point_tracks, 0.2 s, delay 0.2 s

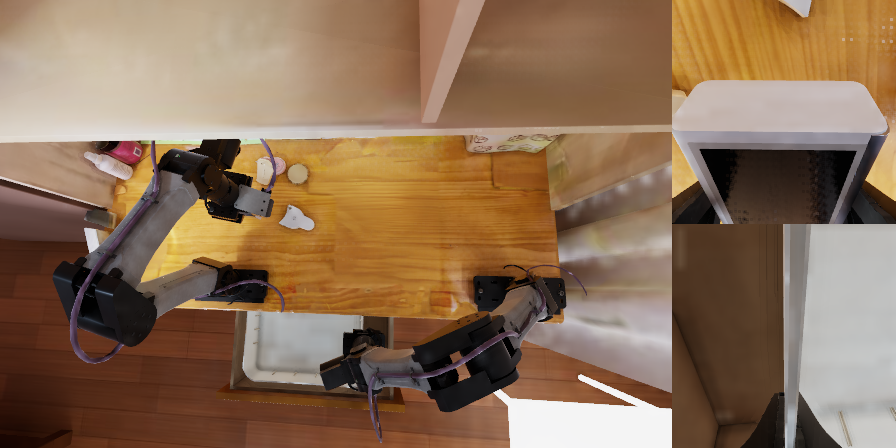R 71 300 893, 3 1 100, -100 -3 3, 2. L -226 -48 802, 9 19 98, -21 96 -16, 57. Camera 1037, -10 -18 -98
0: (364.9, 352.0, 0.773)
1: (366.4, 335.6, 0.892)
2: (358.1, 335.3, 0.893)
10: (221.0, 189.8, 0.685)
11: (238.4, 219.4, 0.796)
12: (246.5, 189.0, 0.808)

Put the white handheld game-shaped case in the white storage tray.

0: (369.3, 349.3, 0.784)
1: (371.9, 330.0, 0.902)
2: (364.6, 329.5, 0.904)
10: (221.0, 189.9, 0.685)
11: (240.5, 211.2, 0.799)
12: (244.3, 197.0, 0.805)
